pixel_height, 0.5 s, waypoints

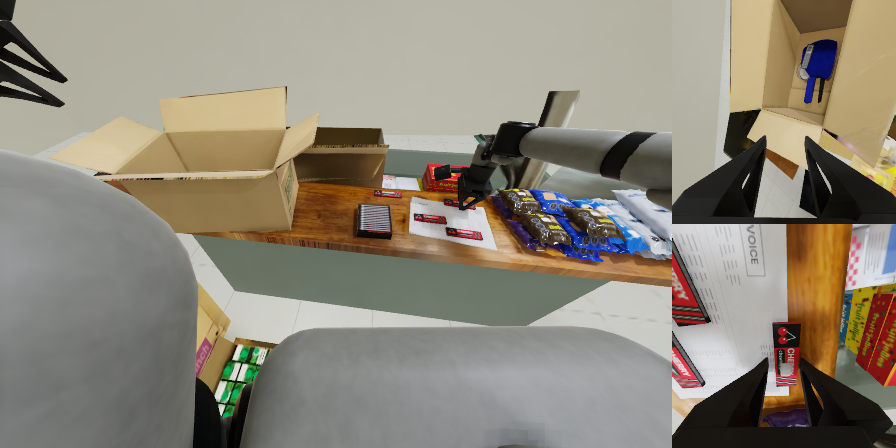R 382 417 488, 1 100 1, 30 -1 95, 38. L -458 88 394, 26 80 54, 18 51 -84, 46. Base. Camera 431, 0 72 69, 100 1 0

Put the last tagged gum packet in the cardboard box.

R462202016500500500496 L053088343500500500501 B500500501
